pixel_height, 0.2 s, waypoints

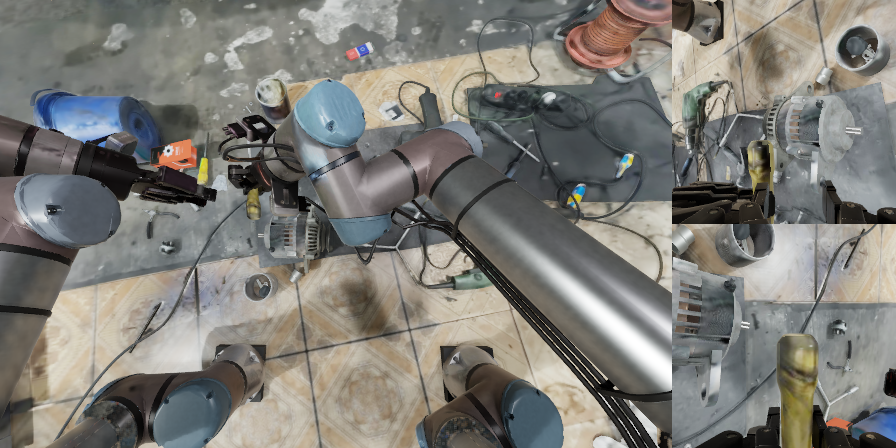R -188 476 190, -60 80 3, -79 -60 -12, 25. L -266 437 156, 64 76 0, -76 64 1, 44. Camera 739, -1 97 23, 100 1 0

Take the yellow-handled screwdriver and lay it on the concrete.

R242184247495514506475 L205197302498499500501
